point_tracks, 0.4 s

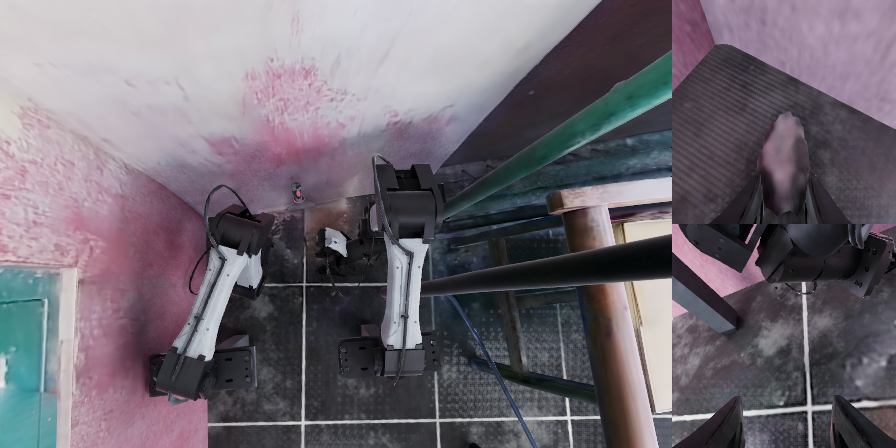R -42 102 934, -85 33 41, -5 -82 56, 45. L -293 44 1090, -45 -49 75, 82 -56 13, 23. Camera 1132, 3 -16 -99
0: (360.3, 249.1, 0.885)
1: (320.3, 274.2, 0.915)
2: (319.7, 252.2, 0.952)
10: (250.7, 260.7, 1.001)
11: (246.0, 234.4, 1.093)
12: (233.8, 242.4, 1.087)

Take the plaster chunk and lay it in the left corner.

10: (251.0, 261.0, 1.030)
11: (238.7, 235.3, 1.111)
12: (228.6, 244.6, 1.104)
